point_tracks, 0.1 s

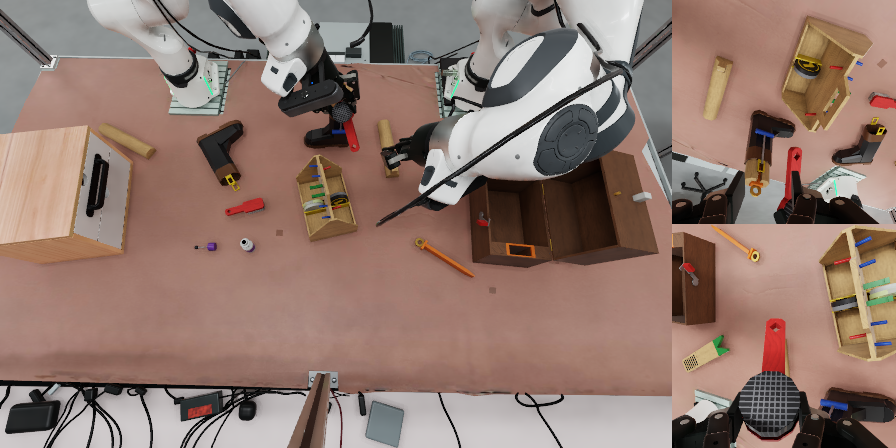R 18 -267 695, 43 26 86, -90 12 42, 48. L 125 -160 619, -31 -21 93, -86 47 -18, 42. Camera 936, 0 -32 -95
0: (319.1, 75.8, 0.591)
1: (357.1, 106.8, 0.680)
2: (330.8, 114.9, 0.709)
10: (429.8, 146.0, 0.508)
11: (383.0, 154.2, 0.614)
12: (407.5, 141.6, 0.625)

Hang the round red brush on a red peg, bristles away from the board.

0: (331.8, 82.3, 0.595)
1: (355.7, 119.3, 0.695)
2: (344.3, 123.5, 0.702)
10: (429.9, 146.0, 0.508)
11: (383.1, 154.2, 0.614)
12: (407.4, 141.6, 0.625)
